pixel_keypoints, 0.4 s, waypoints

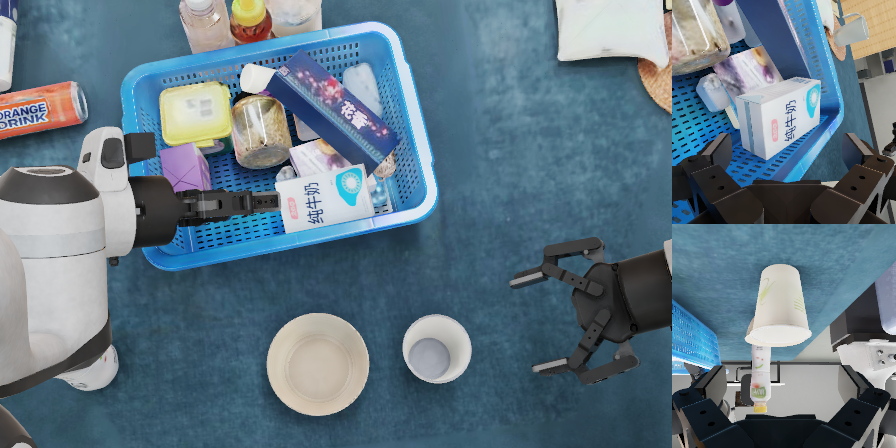R 205 108 891, -85 31 42, 19 93 -30, 85. L -93 -23 949, 83 -8 56, 56 -4 -83, 85. Camera 1031, 0 -29 -96

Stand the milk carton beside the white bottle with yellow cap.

R803604500678578501705726499 L337472522458458516413466520
